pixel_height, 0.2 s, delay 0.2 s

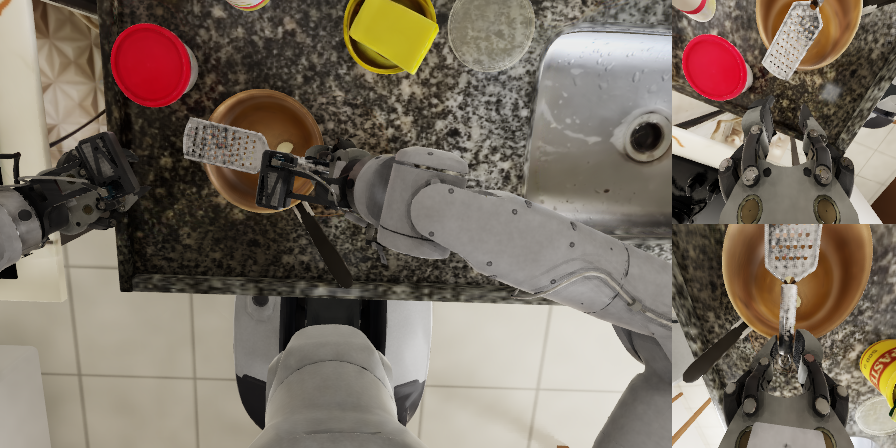R -26 681 -90, -47 88 2, 17 7 98, 22. L -271 618 -92, 46 87 19, 37 1 -93, 32. Camera 767, 0 97 -25, 100 0 0

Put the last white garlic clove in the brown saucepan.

R323171094500500500520 L133176149500500500501
